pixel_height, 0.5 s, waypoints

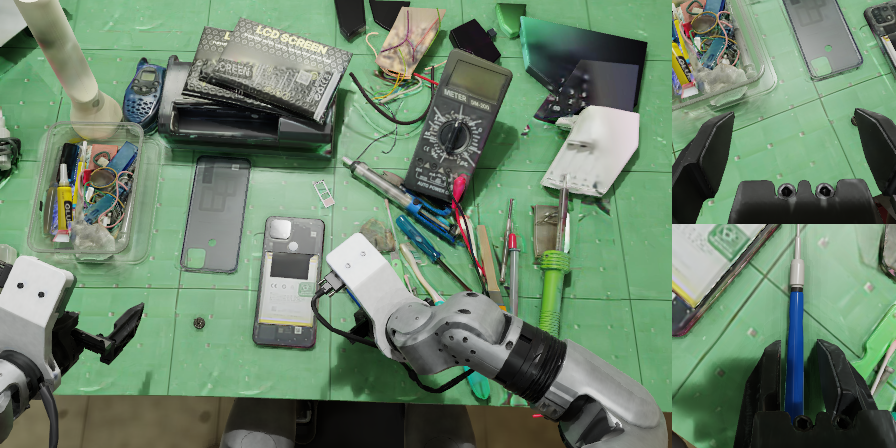R 41 728 136, -28 90 34, 78 0 63, 24. L -251 633 132, 27 65 71, 94 -1 -35, 83. Camera 742, 0 95 32, 100 0 0

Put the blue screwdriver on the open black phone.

R370311015499500500479 L101296110500500500501
